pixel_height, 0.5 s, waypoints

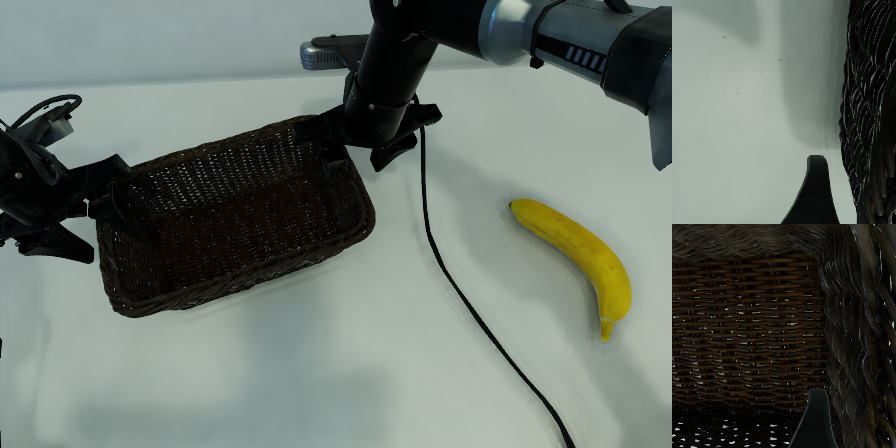R 5 414 324, -23 97 2, 91 21 34, 57. L -269 414 229, 30 95 -4, 90 -27 34, 57. Camera 512, -3 86 50, 100 4 0

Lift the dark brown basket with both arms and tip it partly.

R350178074499499501485 L122243079502500499485
